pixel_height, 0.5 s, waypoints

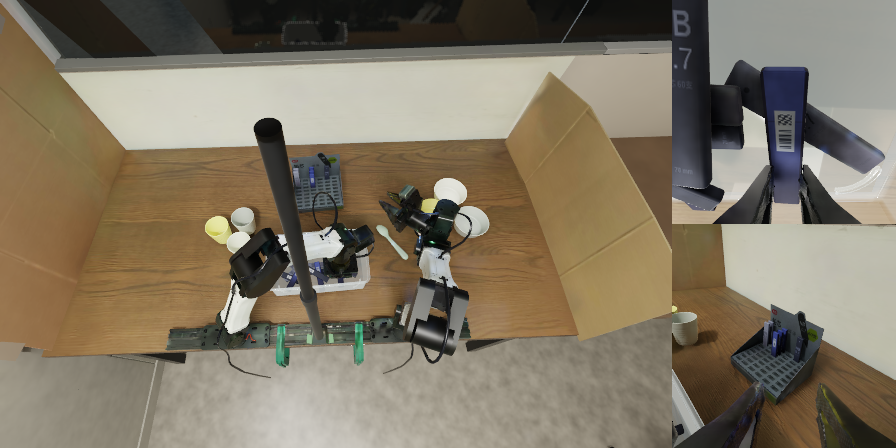R 146 773 505, -73 9 67, 66 -11 74, 33. L 12 981 345, 0 100 -6, 100 1 10, 18. Camera 1007, 0 88 48, 100 0 0

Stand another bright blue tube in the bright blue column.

R386199234 L340275026500500500495
